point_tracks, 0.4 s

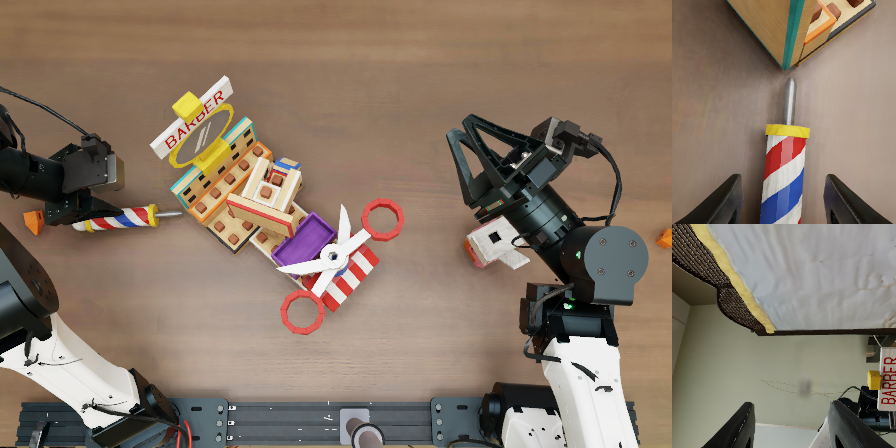R 139 -96 606, -66 -75 2, -24 23 94, 38. L -331 -37 849, 55 20 81, 16 92 -34, 41. Camera 896, 1 -29 -96
0: (542.1, 218.4, 0.604)
1: (479.6, 123.2, 0.578)
2: (454.7, 144.0, 0.633)
10: (35.6, 177.4, 0.753)
11: (114.9, 217.9, 0.839)
12: (113.8, 180.8, 0.860)

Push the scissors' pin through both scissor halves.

0: (542.1, 218.6, 0.604)
1: (479.7, 123.4, 0.578)
2: (454.7, 144.2, 0.633)
10: (39.2, 162.6, 0.775)
11: (108.5, 217.5, 0.851)
12: (112.6, 183.5, 0.883)
